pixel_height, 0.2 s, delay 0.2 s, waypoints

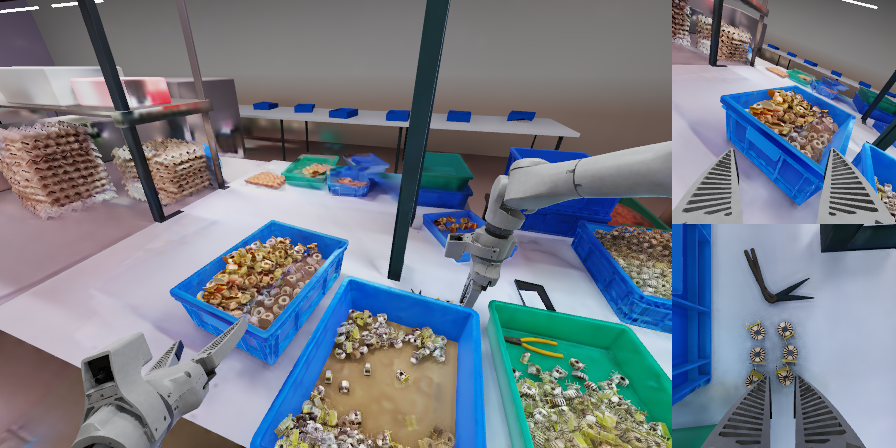R 351 566 534, -7 100 2, 38 1 93, 31. L -233 430 332, 0 38 92, 94 -32 13, 119. Base. Camera 594, 0 50 87, 100 0 0

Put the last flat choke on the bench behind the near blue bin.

R463288108500515499501 L211335165 B500500500
